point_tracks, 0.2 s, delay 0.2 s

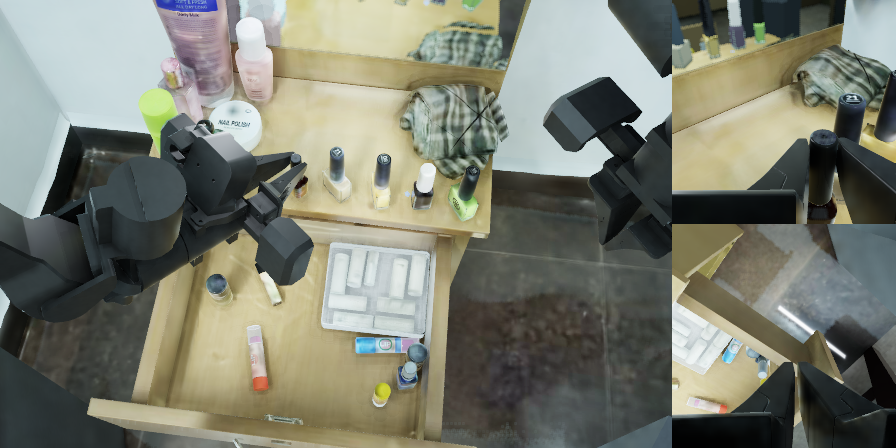R 219 11 565, -11 48 87, 53 77 -35, 2. L -45 -57 700, 70 -48 53, 68 66 -31, 10. Camera 684, 0 -43 -90
0: (696.3, 152.5, 0.460)
1: (603.6, 227.4, 0.569)
2: (622.1, 249.0, 0.561)
10: (191.0, 224.4, 0.636)
11: (300.4, 175.5, 0.695)
12: (280.3, 156.3, 0.704)

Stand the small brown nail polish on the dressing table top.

0: (696.3, 152.3, 0.460)
1: (603.2, 226.8, 0.569)
2: (622.5, 249.4, 0.561)
10: (188.4, 222.0, 0.641)
11: (294.4, 170.5, 0.701)
12: (278.8, 155.8, 0.708)
